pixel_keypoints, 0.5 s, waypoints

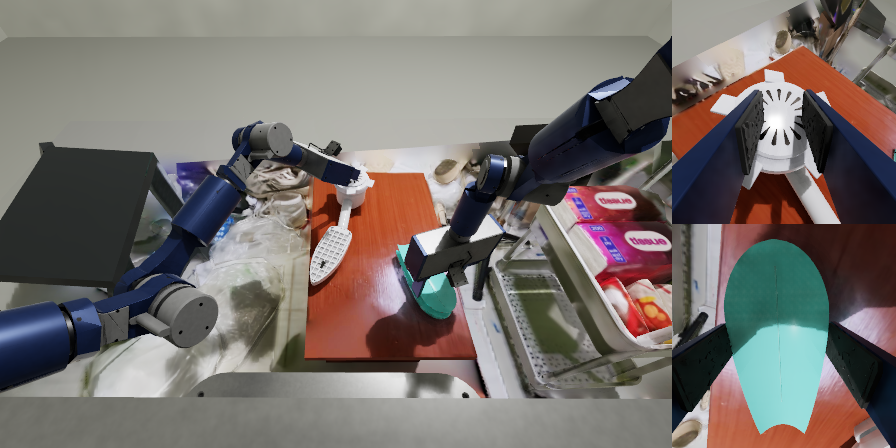R 204 124 665, -1 63 78, -95 24 -21, 73. L 34 -129 789, 61 4 79, 70 44 -56, 29. Base. Camera 640, 1 -63 -77

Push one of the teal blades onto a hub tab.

R614538490615578490578596492 L483407504523428502506416507 B500500500
